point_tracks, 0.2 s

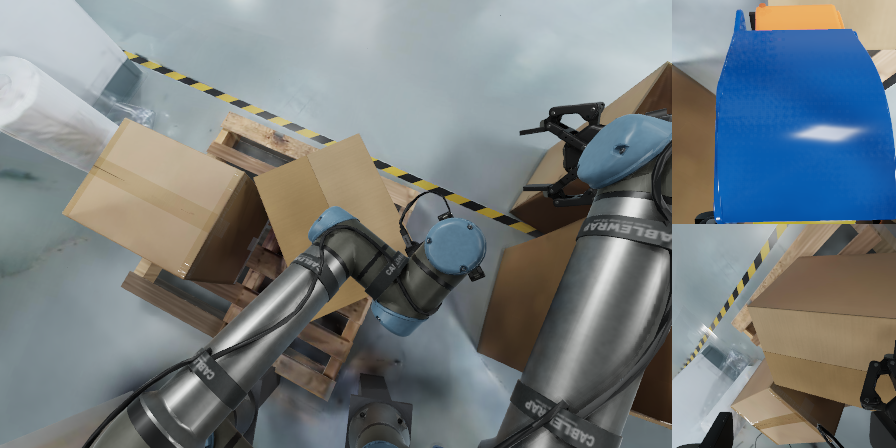R 314 -106 525, -57 -7 82, 20 96 22, 87. L 278 48 696, 37 6 92, -40 -89 22, 70. Camera 1322, -6 -22 -97
0: (616.5, 152.3, 0.427)
1: (521.0, 128.1, 0.513)
2: (525.2, 192.1, 0.537)
10: (460.8, 245.7, 0.585)
11: (451.4, 227.6, 0.706)
12: (471.1, 264.2, 0.686)

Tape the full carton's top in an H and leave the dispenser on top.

0: (616.5, 152.3, 0.427)
1: (521.0, 128.0, 0.513)
2: (525.2, 192.1, 0.537)
10: (435.2, 233.5, 0.613)
11: (430.6, 226.7, 0.732)
12: (440.7, 246.0, 0.722)
